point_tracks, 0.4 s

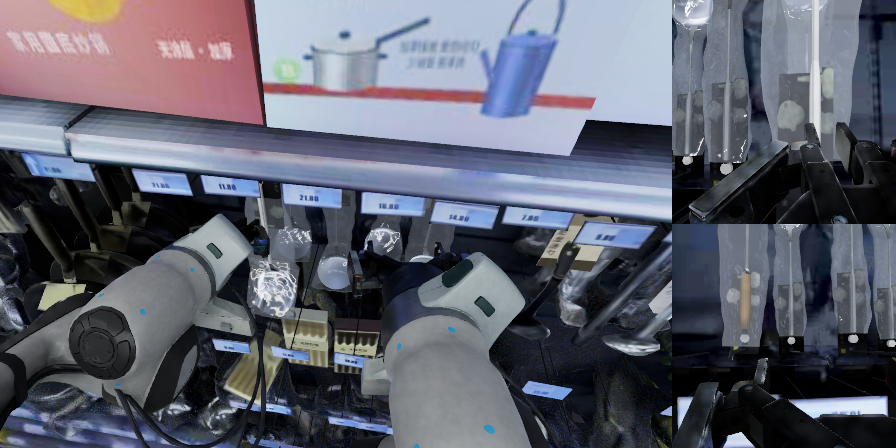R 92 32 535, 3 -38 92, -100 -2 3, 88. L -152 3 680, 19 -32 93, -98 -12 16, 20. Camera 1605, 0 -73 -69
0: (417.3, 295.2, 0.425)
1: (442.8, 248.0, 0.534)
2: (363.8, 246.2, 0.537)
10: (216.2, 252.0, 0.568)
11: (238.1, 224.1, 0.683)
12: (260.0, 226.9, 0.677)

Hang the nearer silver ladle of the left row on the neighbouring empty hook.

0: (417.3, 295.1, 0.425)
1: (442.8, 248.0, 0.534)
2: (363.8, 246.1, 0.537)
10: (227.7, 233.9, 0.591)
11: (246.4, 209.7, 0.706)
12: (268.0, 212.6, 0.700)
